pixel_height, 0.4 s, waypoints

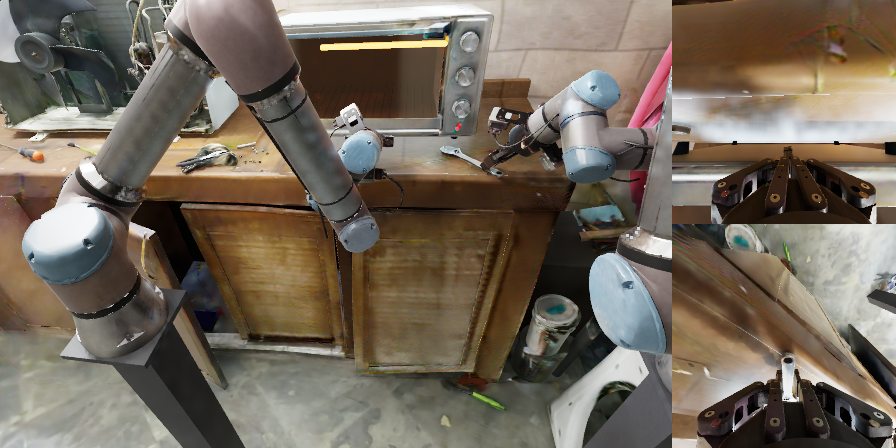R 346 553 843, -35 79 50, -82 -1 -57, 21. L 58 524 960, 13 38 92, -99 -1 14, 0. Camera 577, -5 65 76, 100 7 0

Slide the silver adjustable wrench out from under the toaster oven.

R486162028501453500479 L371136060501499499500
